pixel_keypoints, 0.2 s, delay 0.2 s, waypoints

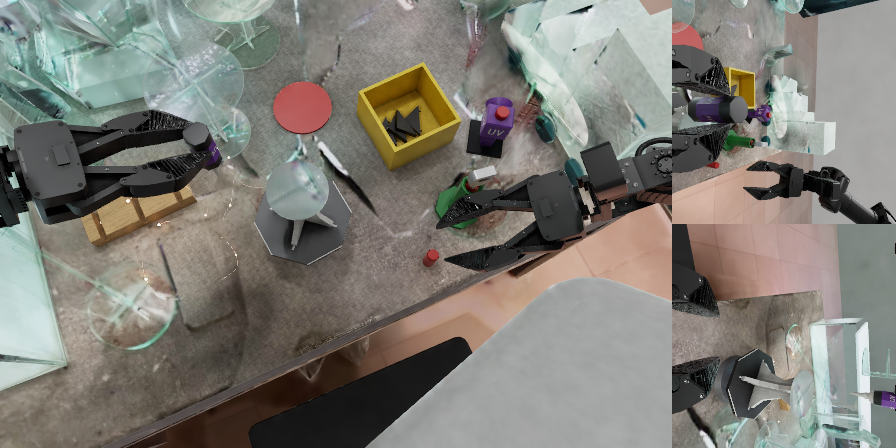R 147 23 691, -86 29 41, -18 -94 29, 41. L -149 -85 560, 86 -26 43, 41 87 -27, 27. Camera 836, 0 -30 -95

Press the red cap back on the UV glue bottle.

R708514626627567626622513622 L241418500363393507358369494
